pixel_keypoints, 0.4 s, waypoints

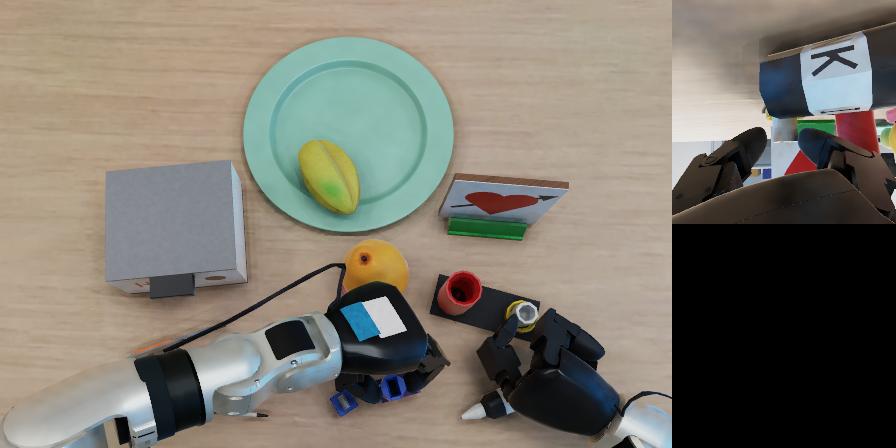R 202 101 688, 0 -70 72, -100 -2 -1, 26, tips -7 64 133, -9 98 128, -46 39 61. L 56 161 658, 13 63 76, 96 -26 5, 24, tips 2 70 124, 3 100 130, 44 45 57. Camera 728, -2 -27 -96

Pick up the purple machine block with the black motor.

R718798501717642501664642500t500499500i500500500 L547650502565738501544747503
